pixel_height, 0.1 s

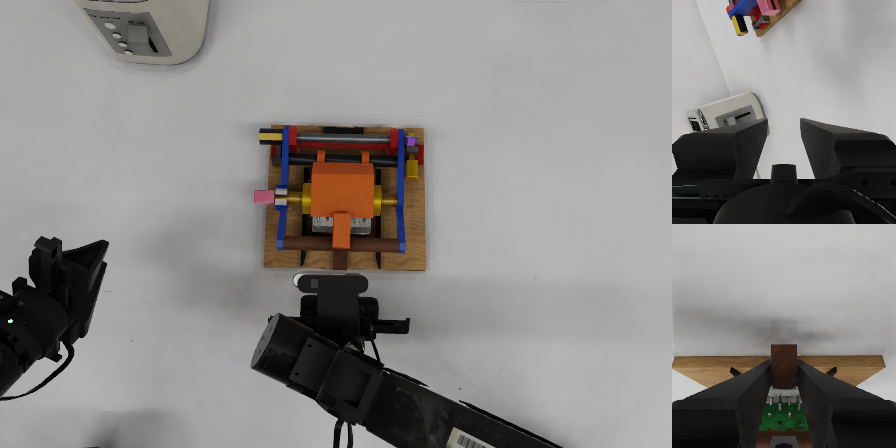R 8 729 80, 2 81 58, -100 0 3, 20. L -258 588 104, 27 64 72, -32 76 -56, 30. Camera 759, 0 97 24, 100 0 0

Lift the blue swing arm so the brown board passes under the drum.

R341310028496499499480 L078268175507498516501
